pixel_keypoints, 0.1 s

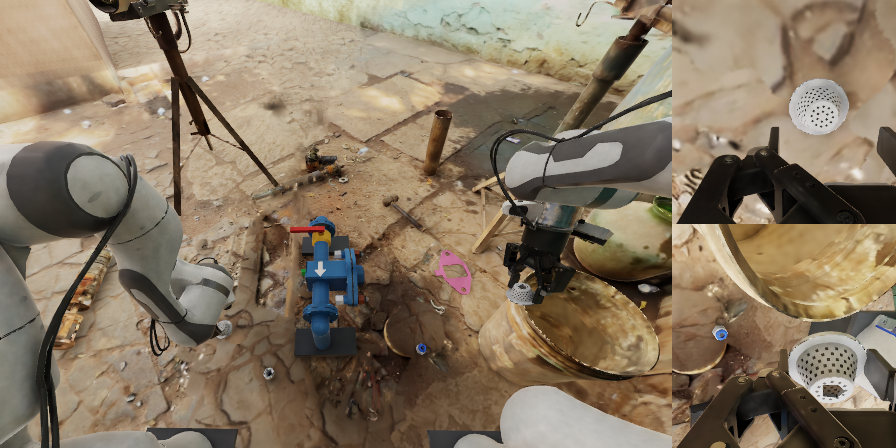R 431 156 585, -9 95 30, 19 31 -93, 61. L -395 321 838, 0 65 76, 49 67 -56, 76. Camera 919, -1 -64 -76

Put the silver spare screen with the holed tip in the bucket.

R721521495696591451713605512 L366624498384668495377625502
